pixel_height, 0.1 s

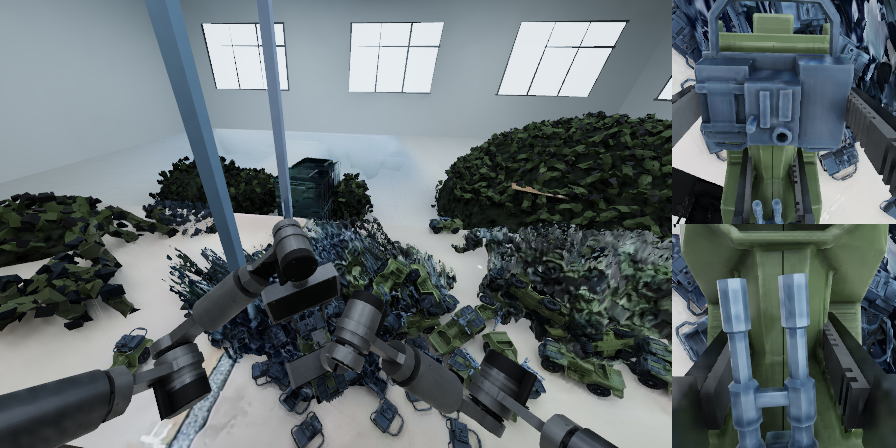R -30 587 309, -15 87 46, 91 -6 41, 31. L -58 530 361, 7 99 11, 91 -11 41, 64. Base. Camera 787, 1 53 85, 100 -1 0

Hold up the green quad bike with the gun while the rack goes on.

R321356200500500500469 L311324253500500500459 B500500500
